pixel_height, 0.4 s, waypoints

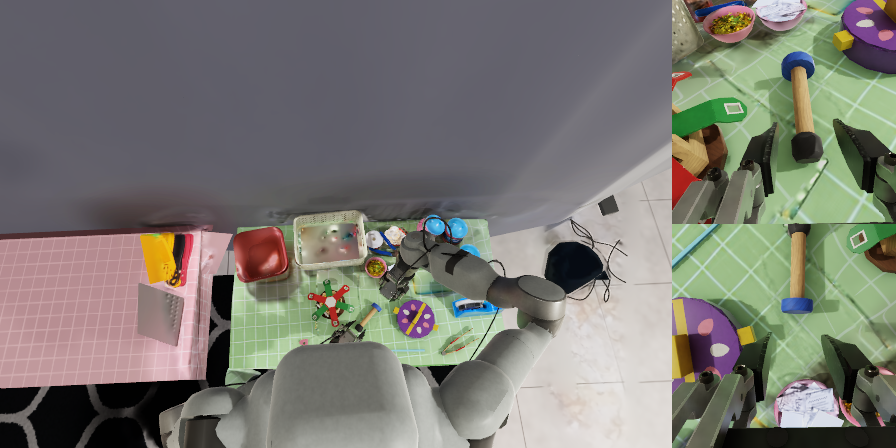R 154 1383 267, -21 95 -23, -77 -1 64, 42. L 61 1439 172, 52 64 57, 74 0 -67, 41. Camera 1486, -1 93 36, 100 1 0

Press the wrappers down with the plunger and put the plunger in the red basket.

R422312097500488499501 L359327047500500500501
